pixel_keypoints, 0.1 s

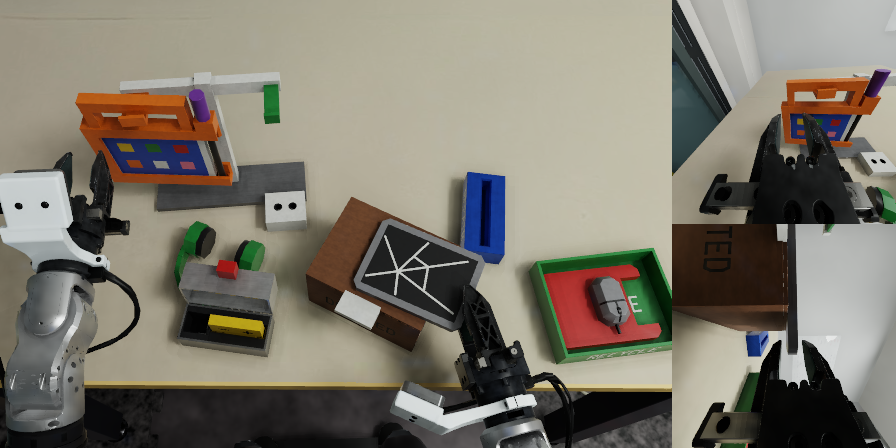R 141 81 615, -23 -87 44, 1 -46 -89, 26. L -259 -64 588, -7 -88 46, 100 -6 4, 28. Camera 677, 0 -46 -89

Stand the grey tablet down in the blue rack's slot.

R668771508624615505632595512 L233568500276406500224410500
